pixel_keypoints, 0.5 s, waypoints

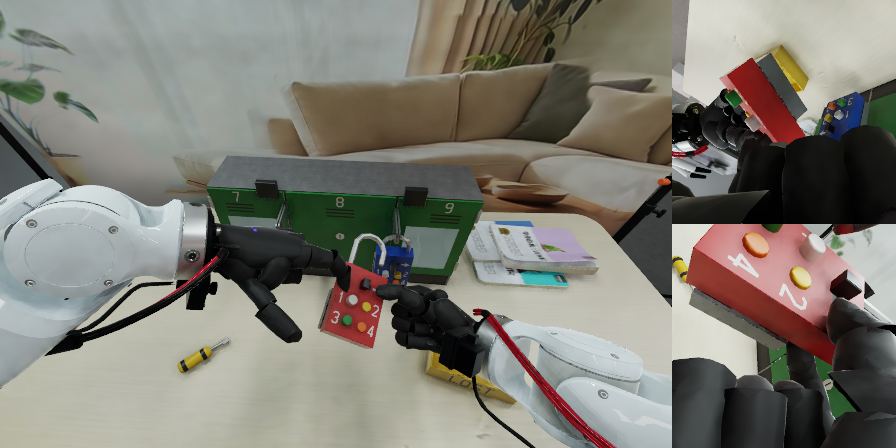R 59 102 435, -78 -62 5, 29 -44 -85, 21, tips -4 -136 189, -3 -165 188, -20 -127 109, -5 -129 101, 11 -124 92. L -37 108 367, 55 84 4, 46 -34 82, 93, tips -62 75 188, -55 183 194, -34 122 110, -15 126 104, -3 128 97. Camera 613, -1 -71 -70

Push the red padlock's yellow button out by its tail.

R593697507539605459547602503t499499500i499499501 L405540556497595483441683478t501500500i501499500
